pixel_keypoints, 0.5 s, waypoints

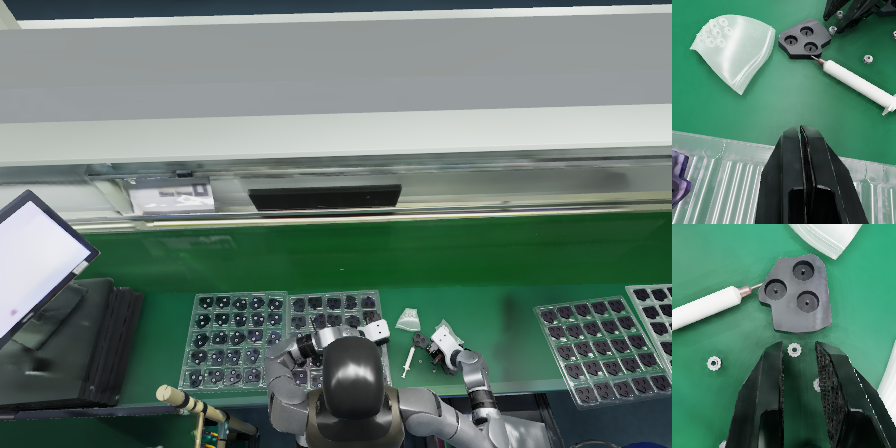R 286 378 1150, -44 4 90, 74 -55 39, 16. L 152 346 1130, 76 22 61, 21 80 -56, 0. Camera 1177, -1 -56 -83

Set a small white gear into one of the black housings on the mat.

R622704502591690504596683500 L522671500
